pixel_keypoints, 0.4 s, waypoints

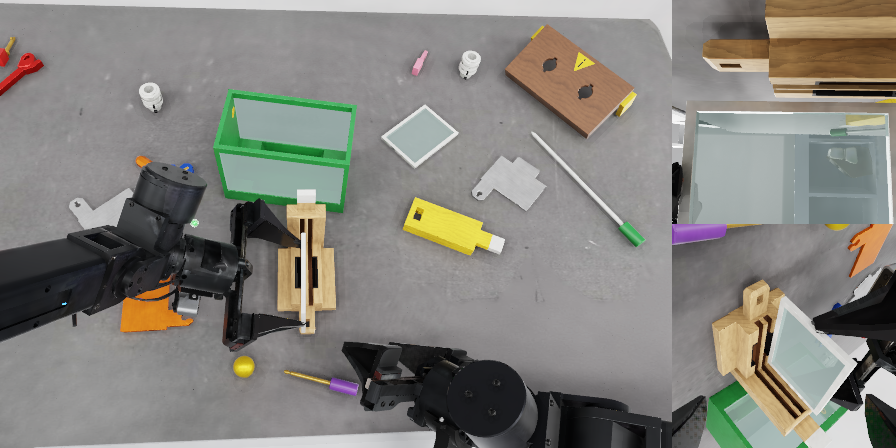R 42 135 597, -65 -25 71, -70 -17 -70, 70. L -49 70 668, 84 24 49, -2 -88 47, 100. Camera 704, 5 -46 -89

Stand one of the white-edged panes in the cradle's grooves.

R630767500566687503509685497 L364545516458532501457623531
